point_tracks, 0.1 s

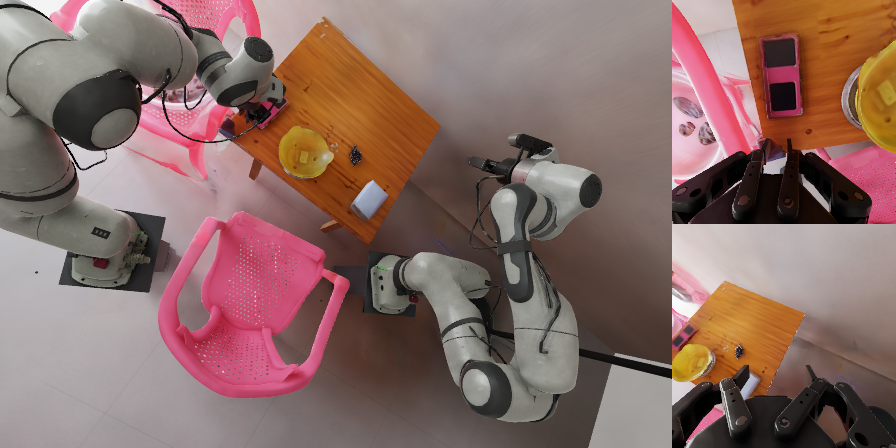R 440 -185 970, -24 -35 91, 93 18 32, 88. L -303 -361 1058, -34 13 93, 67 73 14, 30. Camera 1125, 34 -13 -93
0: (508.2, 171.4, 0.862)
1: (465.2, 159.5, 0.953)
2: (492.9, 167.9, 0.988)
10: (248.4, 98.1, 0.947)
11: (250.7, 121.9, 1.062)
12: (240.1, 110.3, 1.055)

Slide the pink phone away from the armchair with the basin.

10: (247.9, 101.3, 0.962)
11: (250.3, 124.5, 1.077)
12: (239.8, 113.0, 1.070)
